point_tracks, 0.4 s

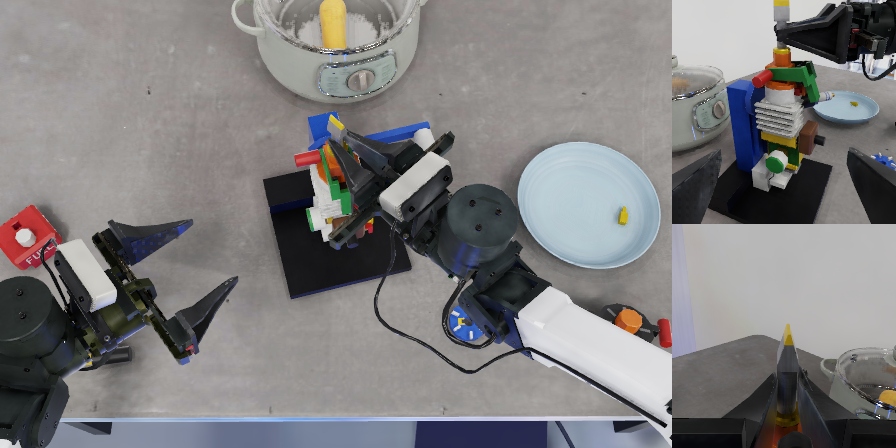R 5 -85 706, -68 -66 31, 73 -63 26, 12. L -136 33 706, 78 -51 37, 62 71 -33, 80. Camera 878, 0 -41 -91
0: (423.9, 218.0, 0.669)
1: (329.4, 151.3, 0.702)
2: (351.4, 133.2, 0.710)
10: (100.9, 320.4, 0.662)
11: (232.7, 291.3, 0.689)
12: (179.3, 221.9, 0.722)

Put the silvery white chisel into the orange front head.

0: (423.8, 218.3, 0.670)
1: (324.1, 156.6, 0.702)
2: (356.4, 129.8, 0.714)
10: (101.0, 320.5, 0.661)
11: (232.8, 291.6, 0.689)
12: (179.5, 222.1, 0.722)
